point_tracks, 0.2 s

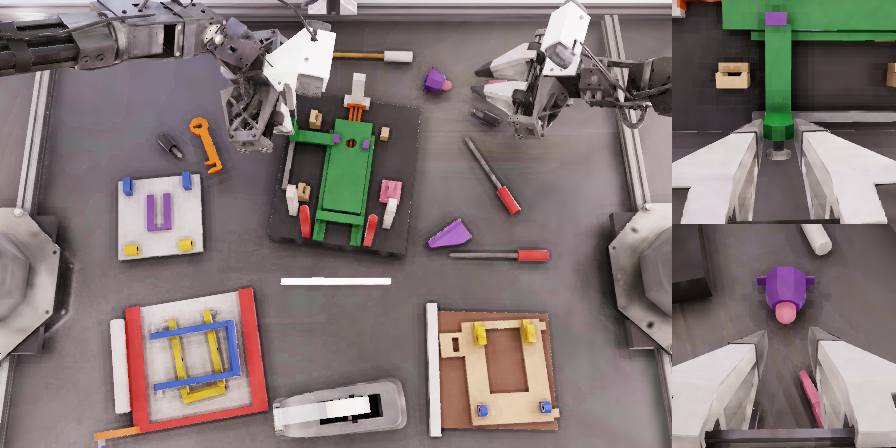R 213 -198 847, -82 -14 56, 35 -89 29, 23. L -62 -136 799, 35 32 88, -13 95 -30, 16. Camera 798, 1 -30 -96
0: (576.1, 84.5, 0.780)
1: (483.2, 96.0, 0.841)
2: (491.7, 71.0, 0.853)
10: (245.6, 73.0, 0.693)
11: (287.1, 134.1, 0.794)
12: (291.1, 110.0, 0.804)

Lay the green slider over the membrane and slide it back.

0: (576.1, 84.4, 0.780)
1: (483.3, 95.9, 0.841)
2: (491.6, 71.1, 0.853)
10: (246.4, 73.1, 0.693)
11: (287.4, 138.4, 0.792)
12: (292.6, 105.8, 0.806)
